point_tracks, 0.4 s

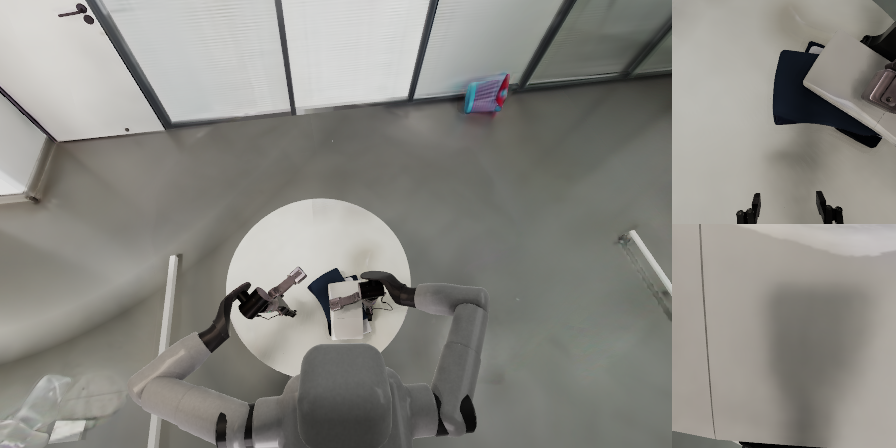R 123 338 1299, 1 47 88, -16 -87 47, 71. L -182 300 1196, 25 24 94, 67 66 -35, 71. Camera 1321, 0 -48 -88
0: (368.6, 299.8, 1.194)
1: (368.7, 319.0, 1.278)
2: (364.0, 296.8, 1.321)
10: (273.0, 304.1, 1.084)
11: (294.6, 313.7, 1.180)
12: (279.7, 295.5, 1.212)

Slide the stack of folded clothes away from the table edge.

0: (367.4, 299.8, 1.193)
1: (367.3, 318.9, 1.277)
2: (362.5, 296.7, 1.320)
10: (273.0, 304.2, 1.084)
11: (294.7, 313.7, 1.180)
12: (279.7, 295.5, 1.212)
